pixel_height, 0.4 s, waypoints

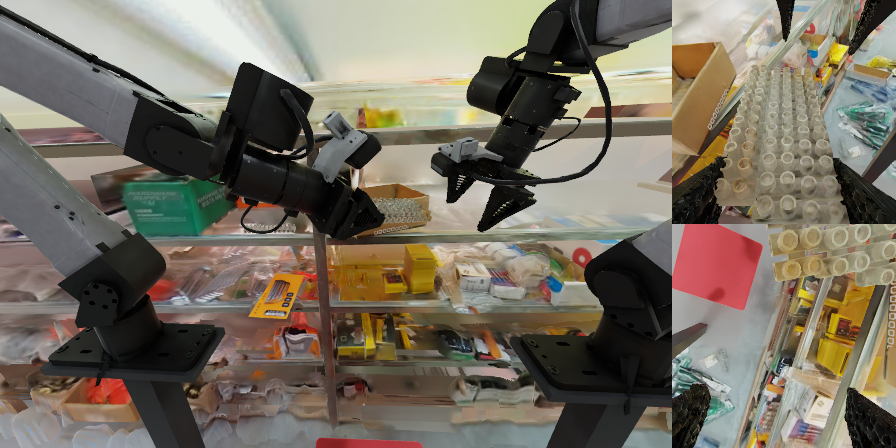R 215 144 405, -31 93 18, -22 -26 94, 83. L 39 124 365, 77 44 47, 43 19 -88, 63. Camera 598, -1 37 93, 100 4 0

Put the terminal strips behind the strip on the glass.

R477204466499500498501 L335214465491456494460
